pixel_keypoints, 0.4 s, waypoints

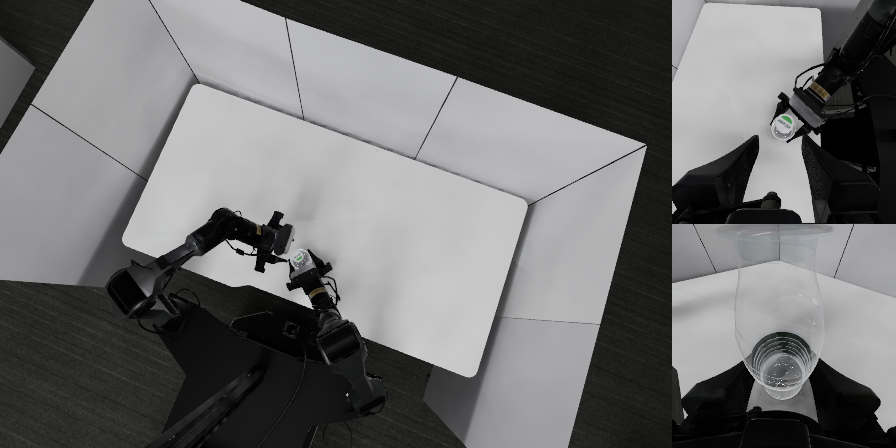R -109 108 1394, -41 -70 58, 89 -45 8, 59. L -138 68 1234, 52 32 80, -29 94 -18, 52. Camera 1446, 0 -18 -98

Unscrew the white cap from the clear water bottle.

R480599500456561502475546501 L429519512451557512460526510
